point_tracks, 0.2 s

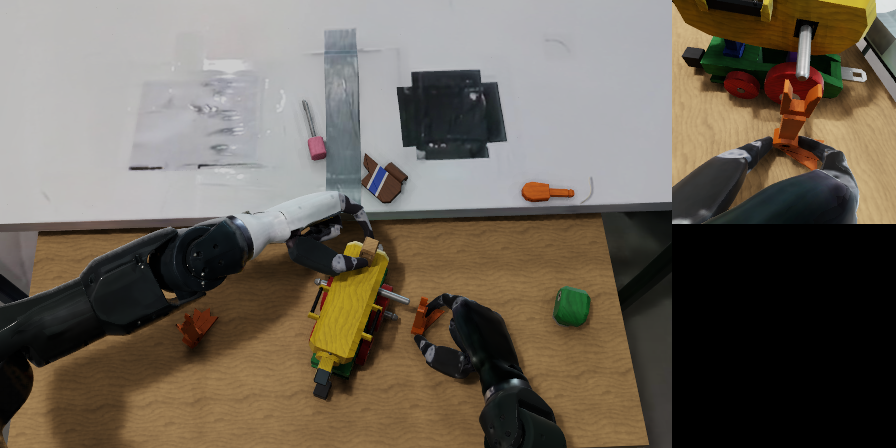R 113 138 975, -66 9 74, 25 -91 33, 24, tips 0 103 169, 1 146 186, -13 98 116, -31 103 119, -51 105 116. L 38 35 888, 88 44 20, 34 -85 39, 20, tips 37 94 173, 37 133 183, 37 94 119, 53 96 115, 70 102 112. Camera 905, 0 -42 -91
0: (494.9, 329.0, 0.886)
1: (417.4, 343.0, 0.968)
2: (424.2, 311.7, 0.982)
3: (0.000, 0.103, 0.169)
4: (0.001, 0.146, 0.186)
5: (-0.013, 0.098, 0.116)
6: (-0.031, 0.103, 0.119)
7: (-0.051, 0.105, 0.116)
10: (279.3, 208.8, 0.864)
11: (372.6, 238.7, 0.896)
12: (361.9, 267.2, 0.880)
13: (0.037, 0.094, 0.173)
14: (0.037, 0.133, 0.183)
15: (0.037, 0.094, 0.119)
16: (0.053, 0.096, 0.115)
17: (0.070, 0.102, 0.112)

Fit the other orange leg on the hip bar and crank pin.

0: (493.4, 329.4, 0.886)
1: (418.0, 333.5, 0.973)
2: (421.2, 319.1, 0.979)
10: (279.4, 209.1, 0.865)
11: (370.0, 246.0, 0.892)
12: (364.7, 260.3, 0.884)
17: (0.070, 0.102, 0.111)
